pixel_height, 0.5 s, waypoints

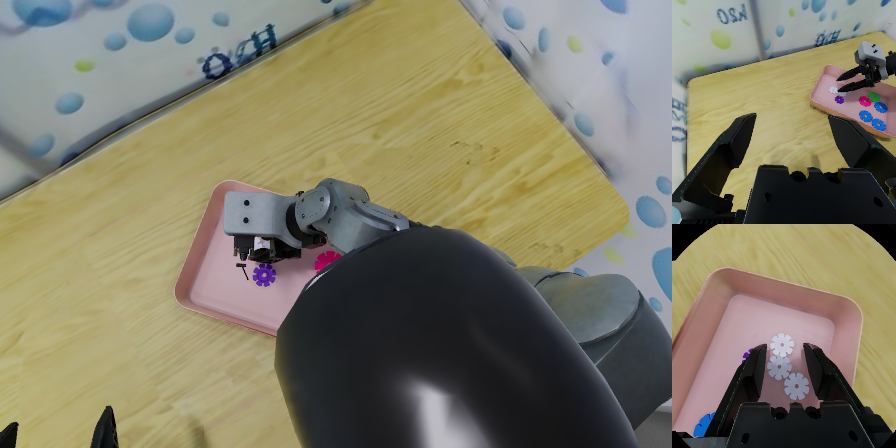R -106 672 174, -64 77 -1, 1 2 100, 40. L -253 515 -43, -12 57 81, 99 -1 16, 82. Camera 703, 0 96 28, 100 0 0

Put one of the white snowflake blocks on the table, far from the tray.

R256246010500499501499 L060426189
